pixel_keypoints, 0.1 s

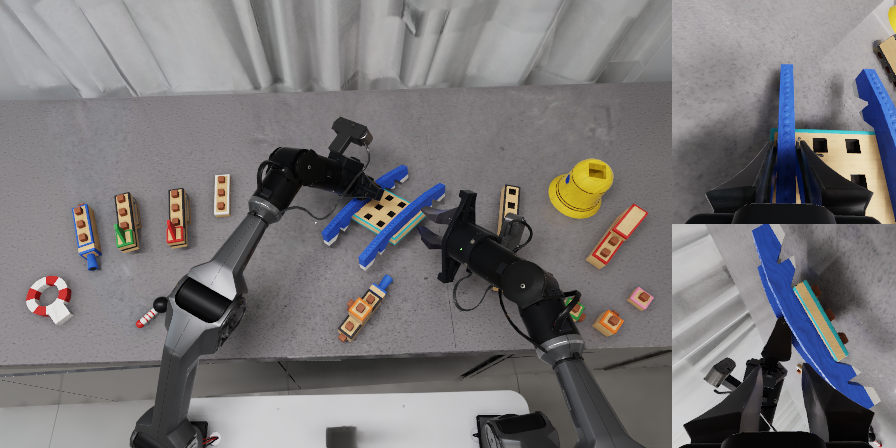R 155 -7 812, -49 -38 78, -15 92 35, 31. L 72 -72 944, 61 11 78, 69 40 -60, 14. Camera 888, -2 -42 -91

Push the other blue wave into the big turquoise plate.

R637539535593475534585519532 L486423464532437467524435460
